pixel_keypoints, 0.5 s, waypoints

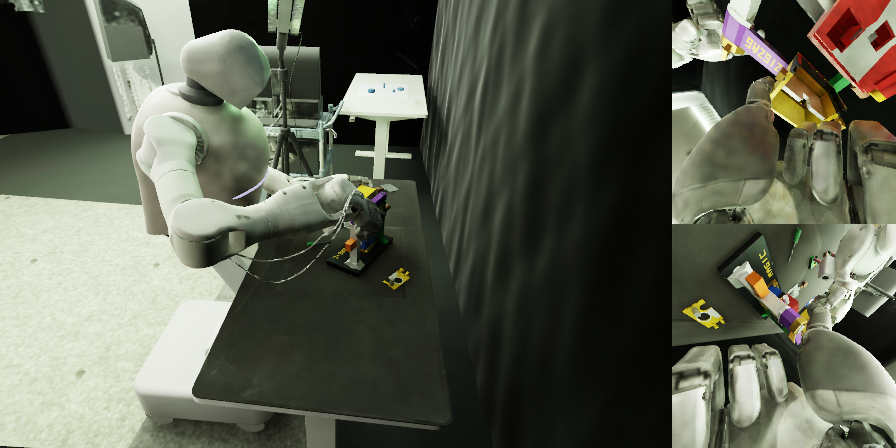R 65 1 1152, -17 40 90, -95 -32 -4, 93, tips -67 -41 197, -70 -152 196, -28 -79 96, -7 -84 89, 10 -90 78. L 82 -87 1294, 75 48 -45, 66 -51 55, 76, tips -53 52 198, -54 143 198, -25 77 97, -6 79 93, 13 85 83. Camera 816, 0 -85 -53

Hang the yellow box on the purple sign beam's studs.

R533474500542511500503490500t500499500r500500500 L500438497532456488522468506i500500500m500500500r500500500l500500500
